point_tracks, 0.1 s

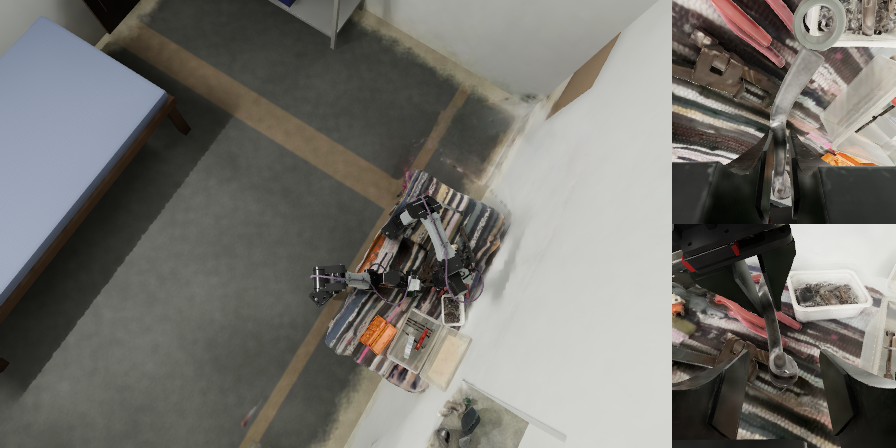R 368 270 1651, 98 16 15, -12 97 -23, 62. L 435 260 1653, 18 39 90, 10 91 -41, 12. Camera 1806, 0 -23 -97
0: (394.4, 282.3, 1.633)
1: (421.4, 276.7, 1.660)
2: (420.0, 295.6, 1.641)
10: (437.8, 276.6, 1.544)
11: (436.7, 287.5, 1.646)
12: (435.2, 280.3, 1.659)

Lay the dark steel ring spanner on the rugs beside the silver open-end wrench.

0: (393.9, 282.2, 1.636)
1: (420.5, 276.8, 1.668)
2: (419.1, 295.7, 1.648)
10: (437.8, 276.6, 1.544)
11: (436.4, 286.1, 1.649)
12: (435.5, 281.7, 1.657)
